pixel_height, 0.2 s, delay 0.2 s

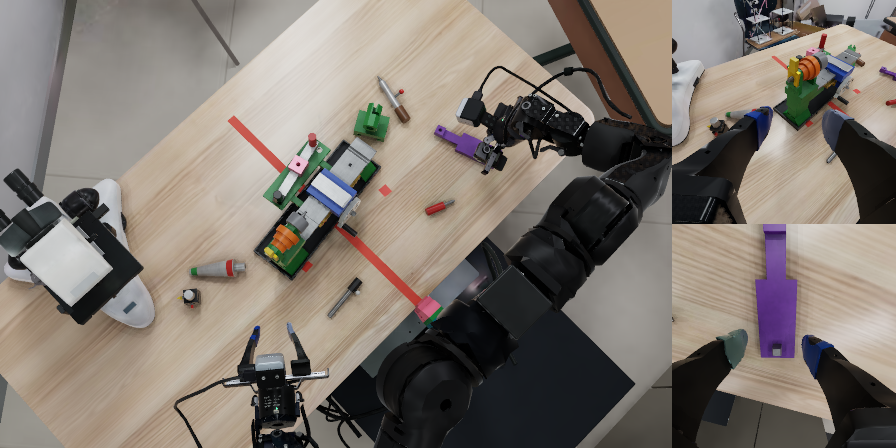R 292 1352 480, -21 97 10, 45 1 89, 49. L -102 1183 107, -8 26 96, 100 0 9, 44. Camera 1402, 0 97 23, 100 0 0

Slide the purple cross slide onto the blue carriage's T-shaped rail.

R478142050497500495501 L273328218500500500500
